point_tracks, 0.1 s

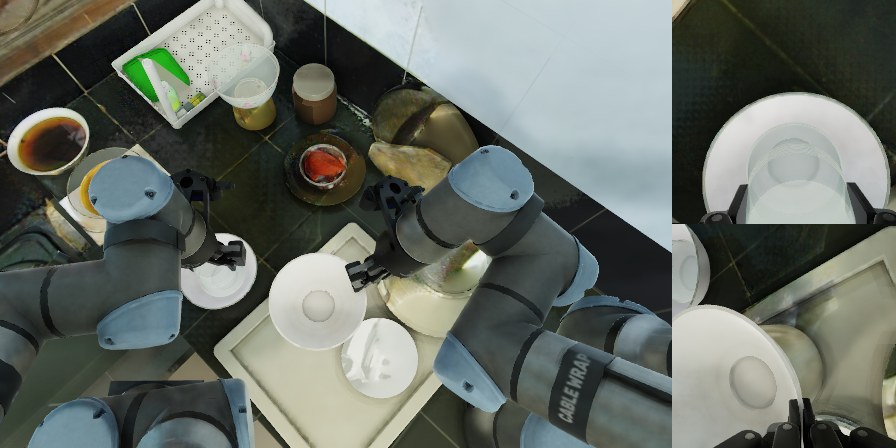R 38 98 653, -43 48 77, 83 -12 54, 5. L -217 73 701, 0 36 93, 100 0 0, 67. Camera 759, 1 -38 -93
0: (399.0, 252.6, 0.562)
1: (352.9, 285.0, 0.647)
2: (365.0, 282.0, 0.660)
10: (190.8, 243.9, 0.589)
11: (238.6, 264.8, 0.701)
12: (189.4, 264.9, 0.701)

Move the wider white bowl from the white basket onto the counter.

0: (400.5, 249.1, 0.545)
1: (354.3, 282.4, 0.631)
2: (364.3, 280.0, 0.642)
10: (186.1, 239.9, 0.571)
11: (224.3, 262.1, 0.683)
12: (197.0, 262.2, 0.683)
